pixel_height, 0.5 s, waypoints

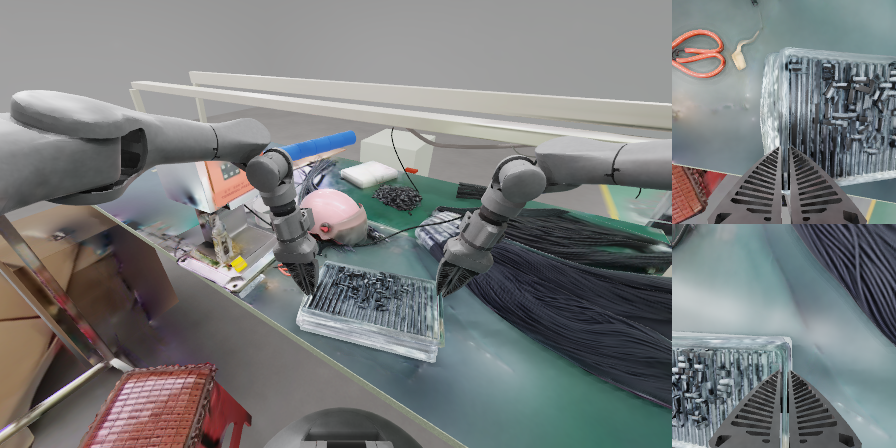R 279 533 502, -20 98 6, 94 21 -27, 7. L -68 533 505, 19 98 -5, 94 -20 -27, 7. Base. Camera 617, 0 54 84, 100 0 0

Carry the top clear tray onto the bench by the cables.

R442291084500500500493 L310290085499500499493 B484483484
